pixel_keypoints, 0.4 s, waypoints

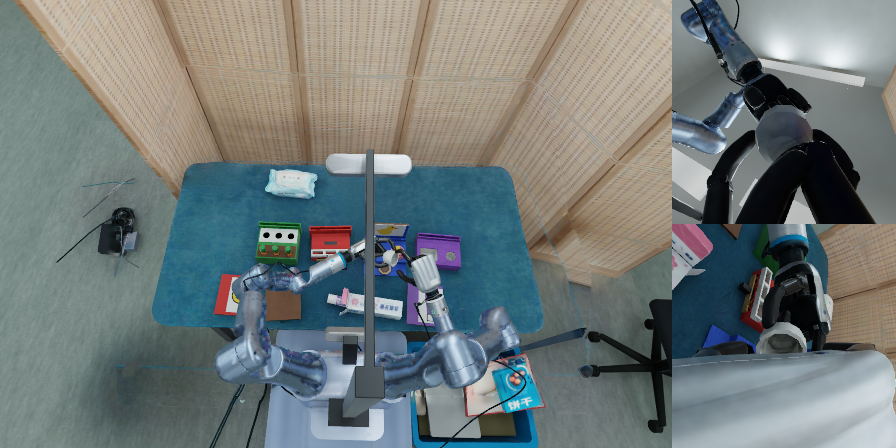R 200 122 1237, -78 -18 60, -13 -88 -45, 65, tips -12 87 127, -25 138 145, -25 80 84, -39 82 69, -57 80 62. L 174 108 1272, 80 23 -56, 48 -81 35, 49, tips 30 88 122, 57 127 143, 46 80 85, 53 84 62, 67 80 48. Camera 1366, 0 -47 -88

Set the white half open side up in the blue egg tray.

R592569524558570523557534518t500500500 L523535500557538498550561501t500500500i500500500
